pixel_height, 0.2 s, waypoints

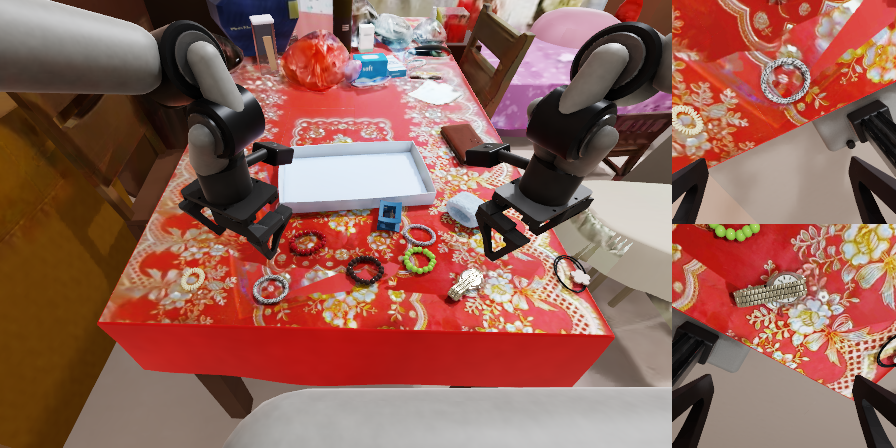R 249 351 308, 0 100 0, 86 0 50, 90. L -130 348 309, 1 100 0, 87 -1 -50, 89. Base. Camera 493, 0 72 70, 100 1 0

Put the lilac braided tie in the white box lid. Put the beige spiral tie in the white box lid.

R515240141500500500499 L245239145500500500499 B509499500
